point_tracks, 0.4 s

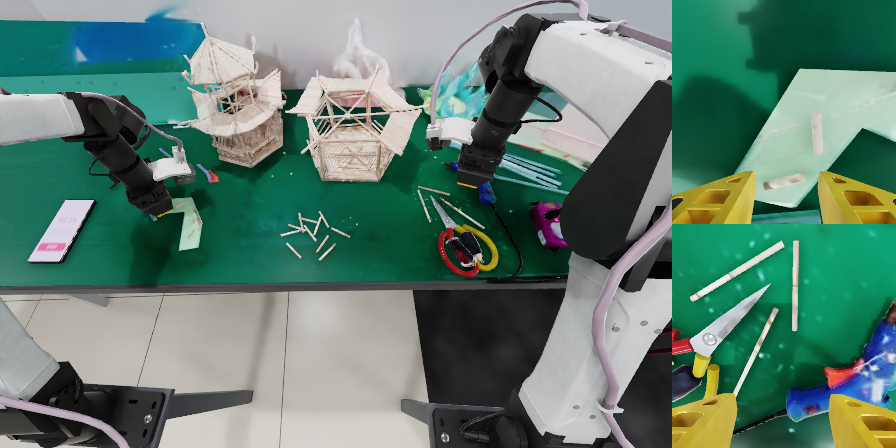R 260 -107 548, 1 48 88, 33 -83 45, 46. L -395 -48 633, 3 50 86, 56 71 -43, 32. Camera 528, -3 -50 -86
0: (497.3, 121.6, 0.442)
1: (464.7, 182.9, 0.533)
2: (468.7, 158.3, 0.562)
10: (128.6, 167.6, 0.529)
11: (167.3, 211.0, 0.621)
12: (160.8, 195.7, 0.644)

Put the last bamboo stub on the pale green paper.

0: (497.2, 121.7, 0.442)
1: (464.6, 183.1, 0.533)
2: (468.7, 158.2, 0.563)
10: (110.0, 151.5, 0.487)
11: (157.7, 198.5, 0.585)
12: (147.5, 176.8, 0.609)
